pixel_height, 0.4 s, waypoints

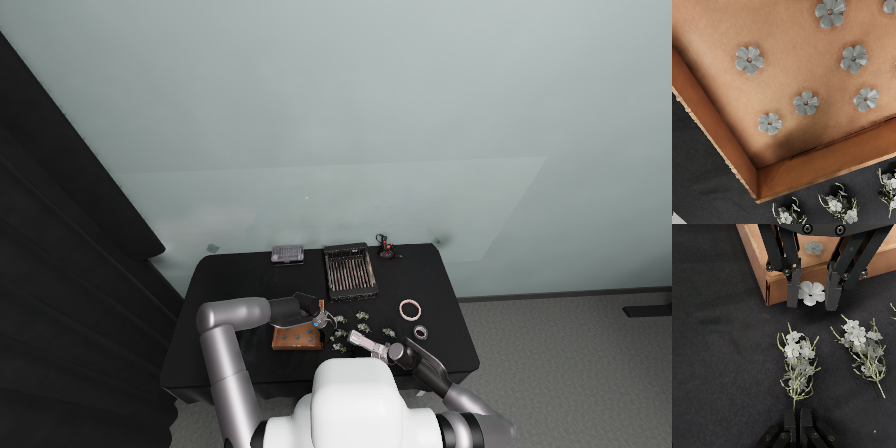R 42 1262 390, -69 67 28, 38 0 93, 3. L -28 1211 426, 25 96 -10, 39 -1 92, 19. Camera 1277, -1 76 65, 100 1 0

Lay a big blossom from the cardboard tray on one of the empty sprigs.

R349352015500500500497 L343346047500503501493
